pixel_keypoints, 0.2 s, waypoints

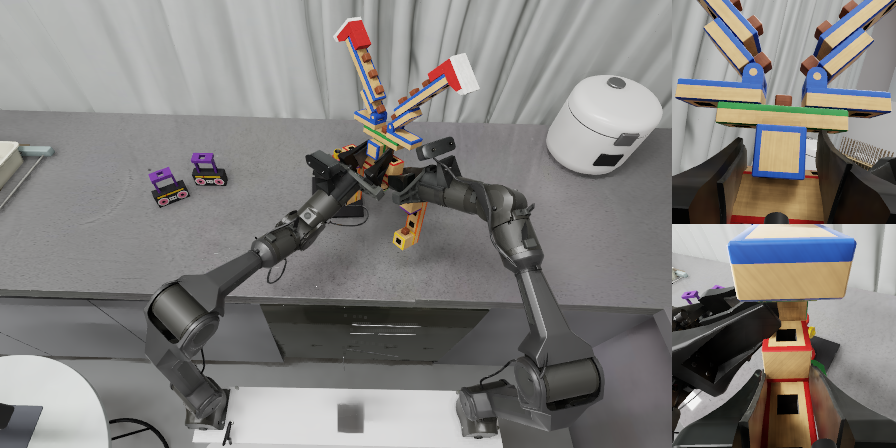R 127 -93 772, -60 -29 75, 79 -36 49, 31. L 82 -143 772, 69 -72 12, 63 51 -59, 54. Camera 870, 0 -55 -83

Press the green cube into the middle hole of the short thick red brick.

R615447480561425489569421469 L499463508554414508527390512
